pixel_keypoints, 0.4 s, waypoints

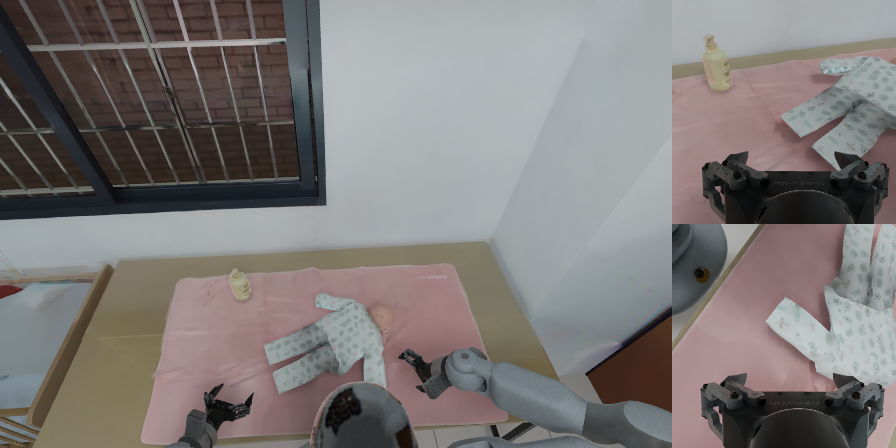R 230 483 1115, -34 38 86, -53 -83 16, 102. L -305 514 1073, 22 -17 96, 96 18 -19, 102. Camera 1307, 0 -69 -72

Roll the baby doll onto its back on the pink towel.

R564715518570732522536712509
